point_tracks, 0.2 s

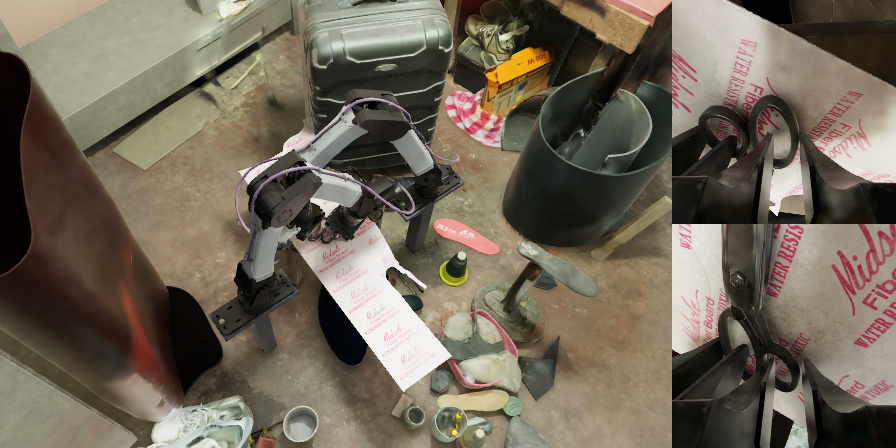R -5 23 1472, -19 18 96, 78 63 4, 21. L -61 9 1486, 8 64 76, -84 -36 40, 21. Camera 1566, 0 -52 -85
0: (343.4, 224.5, 1.356)
1: (328.2, 227.8, 1.471)
2: (340.2, 237.6, 1.472)
10: (307.7, 197.0, 1.394)
11: (306.9, 224.4, 1.494)
12: (319.5, 230.0, 1.478)

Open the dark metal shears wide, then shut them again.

0: (345.1, 225.1, 1.344)
1: (328.9, 230.4, 1.458)
2: (340.8, 240.0, 1.459)
10: (305.6, 193.4, 1.389)
11: (306.0, 220.9, 1.490)
12: (318.6, 226.3, 1.473)
